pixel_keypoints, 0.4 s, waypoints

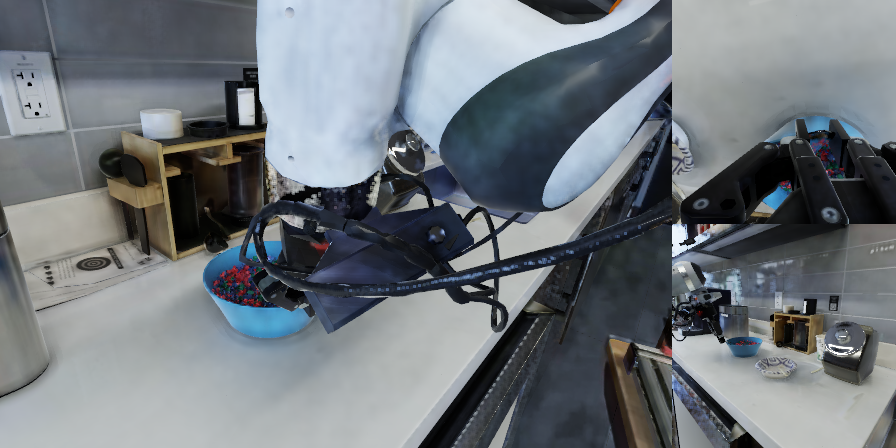R -20 84 447, -6 65 76, -82 41 -41, 23. Camera 339, 5 -91 -40

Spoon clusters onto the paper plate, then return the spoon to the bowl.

R501427437503541444487554464
